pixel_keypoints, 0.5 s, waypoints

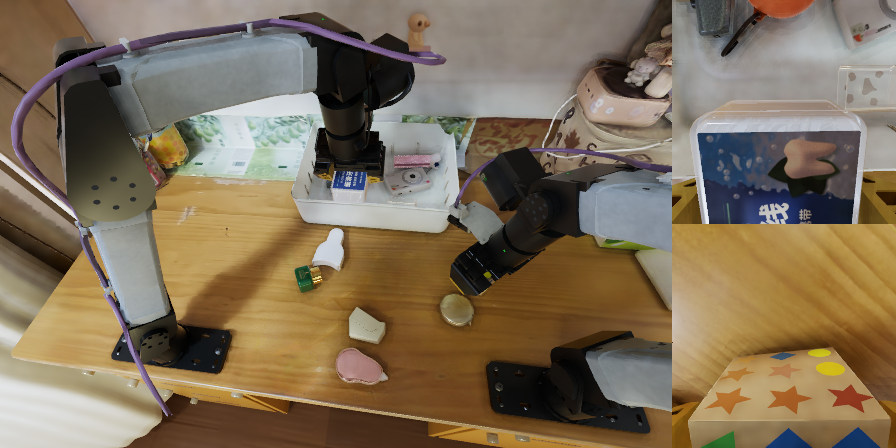R 258 77 556, -3 45 89, 84 -48 27, 83. L 28 -87 556, 13 40 91, 98 8 -17, 59. Camera 543, -8 -59 -81

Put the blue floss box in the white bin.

R681524500622588499665542501 L529348603540414590520412576
